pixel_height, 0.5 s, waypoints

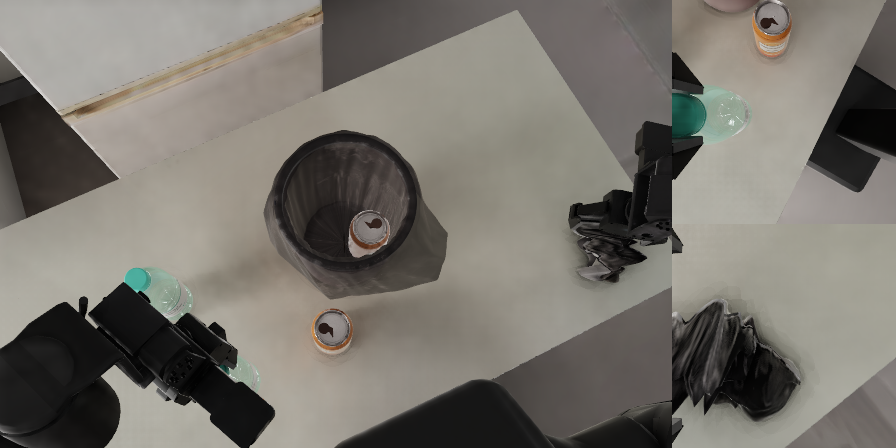R 443 982 263, 0 100 0, 97 0 -24, 106. L -149 774 30, 12 99 -11, -62 -1 -79, 32. Camera 1050, 0 96 27, 100 0 0

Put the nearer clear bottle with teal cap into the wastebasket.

L242276449503500501489
